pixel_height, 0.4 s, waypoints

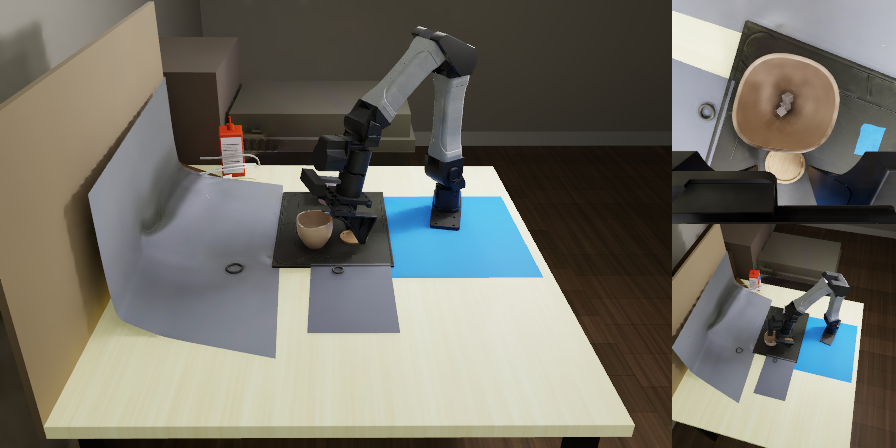R 46 701 1269, -22 97 -9, -34 1 94, 74. Camera 723, 0 47 88, 100 0 0

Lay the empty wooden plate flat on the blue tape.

R355233018502501500500
